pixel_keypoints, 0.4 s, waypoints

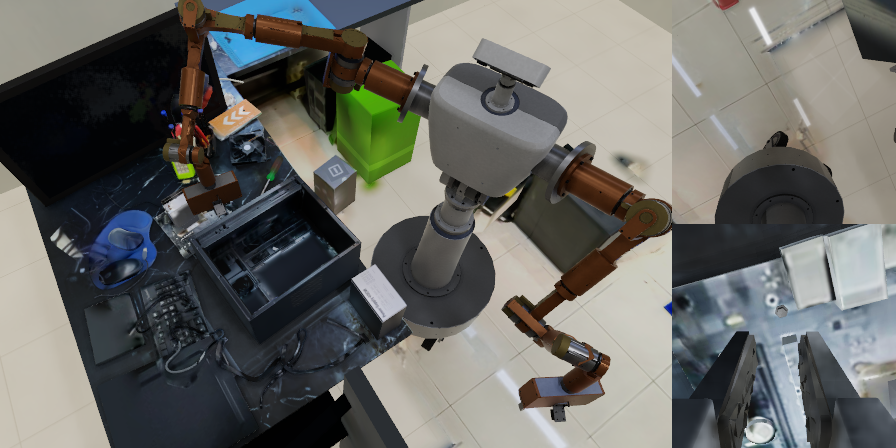R -366 -36 1442, 0 52 86, -89 38 -23, 14. L 506 450 1125, -7 60 79, -100 2 -9, 84. Base. Camera 1285, 0 -51 -86

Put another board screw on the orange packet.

R376453504389483502382486505 L725747499684771499721768499 B500500500
